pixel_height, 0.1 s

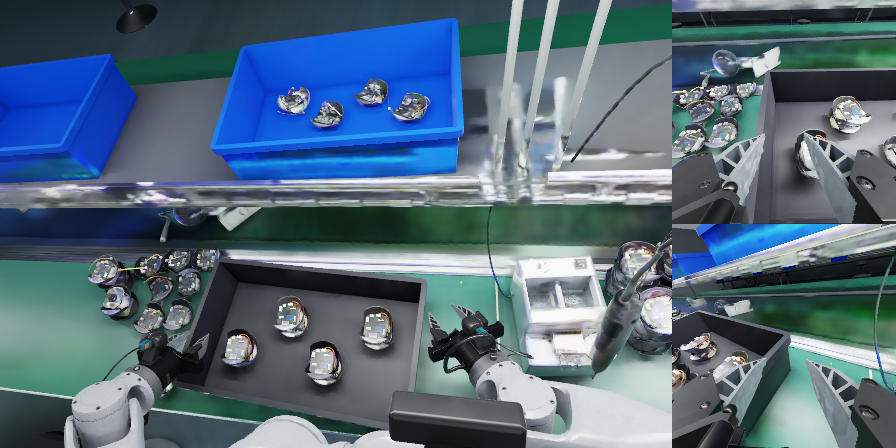R 18 859 313, -38 41 83, 92 18 33, 46. L -493 849 294, 17 66 74, 98 0 -22, 46. Camera 987, -19 83 53, 98 22 0

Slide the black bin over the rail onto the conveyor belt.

R436306130499505495499 L193341136499499500499
